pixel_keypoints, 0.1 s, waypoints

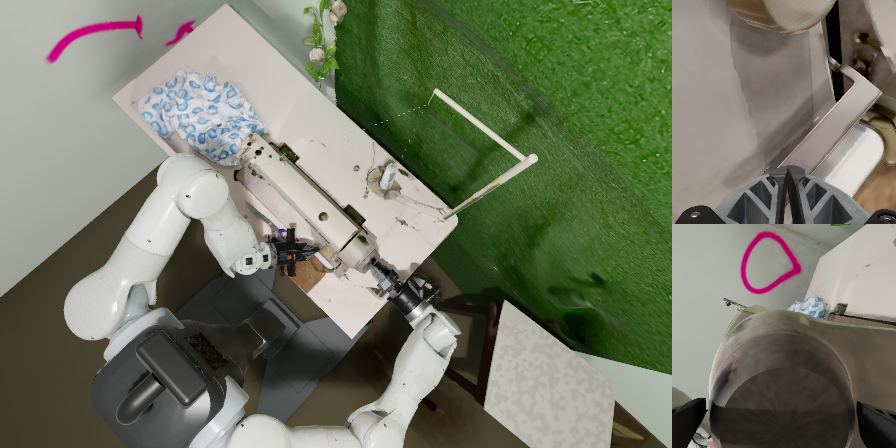R 106 122 966, -67 -72 17, 27 -2 96, 79. L -68 81 1089, 78 -4 62, -1 100 8, 0. Camera 1133, 1 -19 -98

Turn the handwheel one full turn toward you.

R565610501534566506539560496 L446542504479542505479533505
